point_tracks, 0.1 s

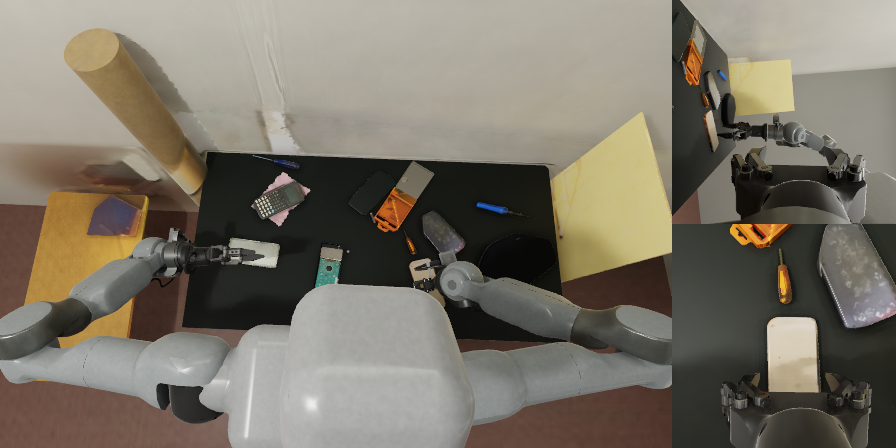R 292 185 1231, -4 16 99, 97 -23 7, 88. L -202 78 1007, 99 -5 -9, -10 -21 -97, 80. Camera 1274, 1 -29 -96
0: (440.7, 282.2, 1.113)
1: (412.8, 287.1, 1.227)
2: (445.7, 278.7, 1.235)
10: (211.9, 256.2, 1.018)
11: (251.0, 251.5, 0.958)
12: (262.6, 256.9, 1.056)

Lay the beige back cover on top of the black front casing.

0: (441.6, 283.5, 1.119)
1: (413.5, 288.3, 1.233)
2: (446.5, 279.7, 1.241)
10: (212.0, 256.2, 1.018)
11: (251.1, 251.6, 0.959)
12: (262.6, 257.0, 1.055)
